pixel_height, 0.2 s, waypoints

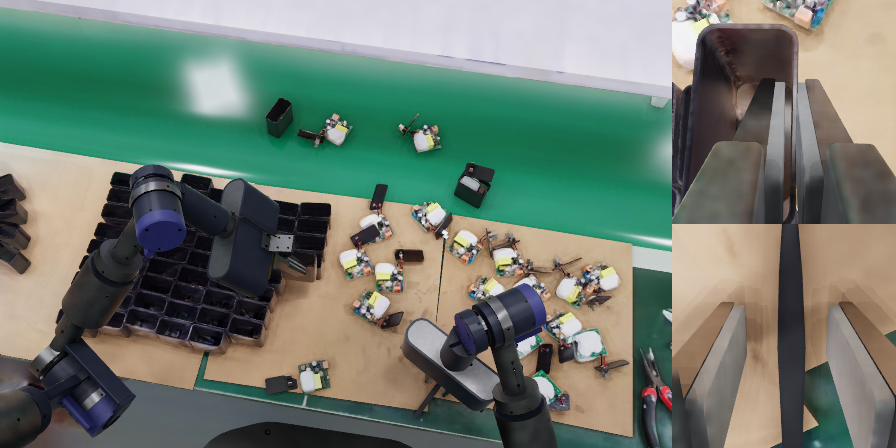R 171 1188 255, -1 100 0, 77 0 -64, 26. L -63 1076 418, 58 82 -6, -11 0 -99, 3. Camera 1205, 0 91 42, 100 0 0

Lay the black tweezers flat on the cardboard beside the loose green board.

R438384018500500500474 L300261134500500499497
